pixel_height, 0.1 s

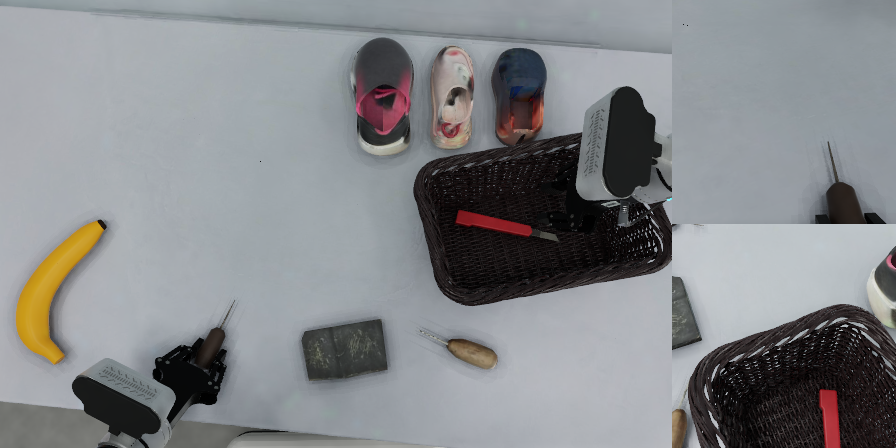R 235 731 218, -36 93 8, 21 0 98, 30. L -192 864 51, 28 74 61, 91 0 -42, 27. Camera 879, -2 97 26, 100 3 0

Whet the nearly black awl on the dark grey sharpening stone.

R552203148500500500501 L207354015500500500473
